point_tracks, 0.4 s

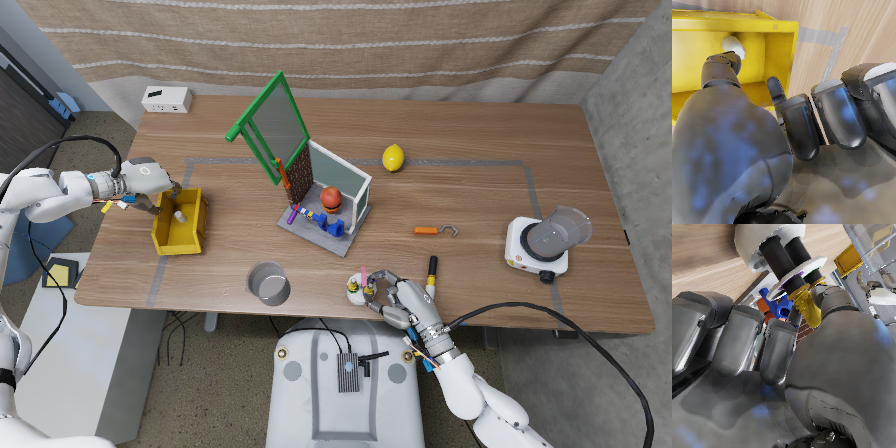R 72 152 780, -82 -3 57, -31 86 -40, 16, tips -51 -150 234, -50 -175 235, -26 -143 137, -5 -145 133, 14 -152 126. L -444 -57 879, -27 29 92, 52 -76 39, 35, tips -61 147 218, -61 192 219, -29 154 120, -8 155 117, 11 162 110. Camera 863, -2 -42 -91
0: (416.9, 297.7, 0.712)
1: (369.3, 282.5, 0.787)
2: (365.1, 297.1, 0.773)
3: (-0.051, -0.150, 0.234)
4: (-0.050, -0.175, 0.235)
5: (-0.026, -0.143, 0.137)
6: (-0.005, -0.145, 0.133)
7: (0.014, -0.152, 0.126)
10: (155.7, 184.0, 0.769)
11: (173.2, 194.7, 0.890)
12: (158.0, 210.1, 0.868)
13: (-0.061, 0.147, 0.218)
14: (-0.061, 0.192, 0.219)
15: (-0.029, 0.154, 0.120)
16: (-0.008, 0.155, 0.117)
17: (0.011, 0.162, 0.110)

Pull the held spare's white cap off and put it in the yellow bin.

0: (416.7, 297.9, 0.713)
1: (370.0, 280.4, 0.791)
2: (364.5, 299.3, 0.773)
3: (-0.053, -0.146, 0.235)
4: (-0.051, -0.177, 0.236)
7: (0.014, -0.152, 0.125)
10: (155.7, 183.9, 0.769)
11: (173.5, 194.3, 0.890)
12: (157.6, 210.5, 0.867)
14: (-0.060, 0.191, 0.219)
